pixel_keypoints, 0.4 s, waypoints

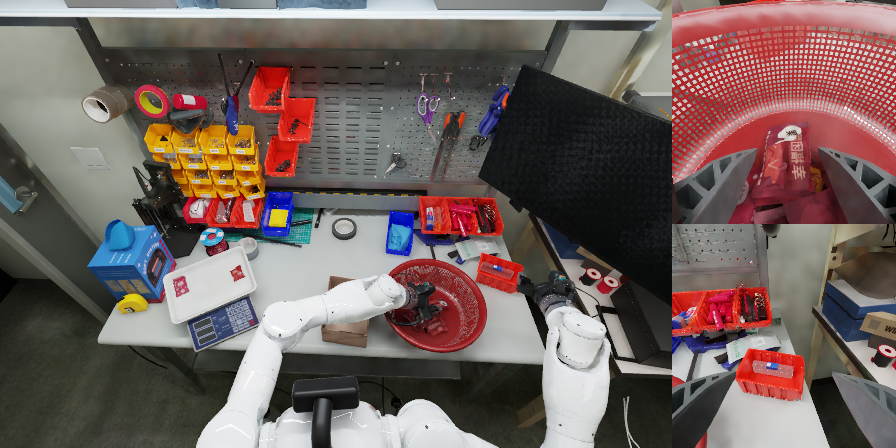R 603 159 1004, 24 -31 92, 97 18 -19, 77. L 353 280 1190, 73 23 64, 35 69 -64, 50. Camera 1120, -2 -67 -74

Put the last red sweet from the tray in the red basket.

R713609500682574500717584500 L569599440596618444583589451
